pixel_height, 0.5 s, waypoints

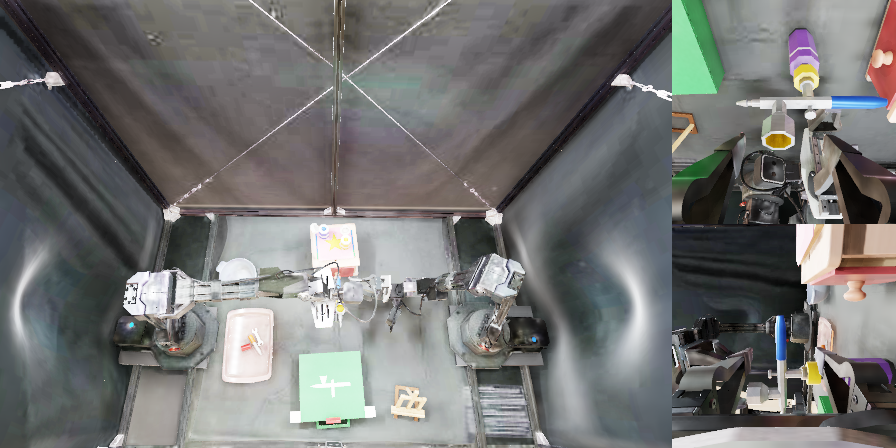R 73 1109 322, -100 0 -3, 0 100 0, 64. L 21 1043 252, 41 91 2, -3 -1 100, 59. Camera 1248, 2 90 43, 100 -2 0

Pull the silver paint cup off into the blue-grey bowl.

R341288142501500501500 L339309178500500500499
